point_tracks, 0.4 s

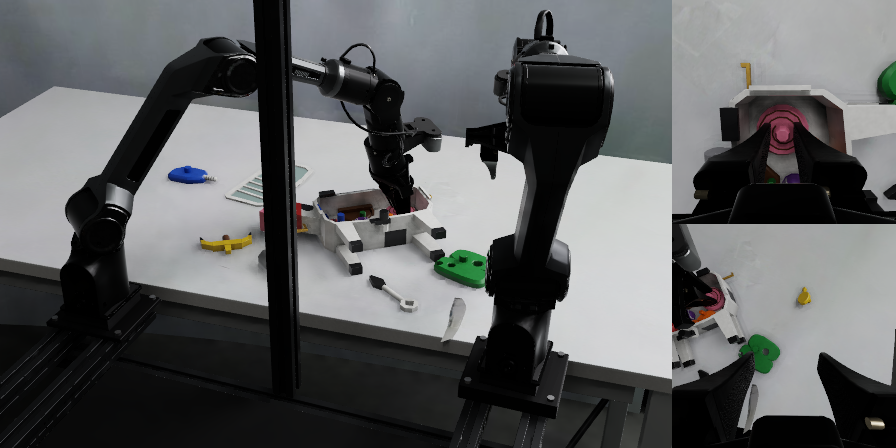R 267 -79 1286, 7 55 84, 99 7 -12, 67. L 108 -34 1492, 27 80 54, 28 47 -84, 23. Camera 740, 0 -87 -49
0: (529.5, 116.5, 1.186)
1: (489.6, 168.1, 1.292)
2: (550.3, 171.7, 1.281)
10: (382.8, 143.7, 1.427)
11: (404.6, 209.9, 1.473)
12: (395.9, 198.3, 1.510)

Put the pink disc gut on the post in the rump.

0: (529.5, 116.5, 1.186)
1: (489.8, 168.1, 1.292)
2: (550.1, 171.8, 1.281)
10: (380.0, 119.5, 1.409)
11: (402.9, 188.2, 1.452)
12: (392.3, 175.1, 1.495)
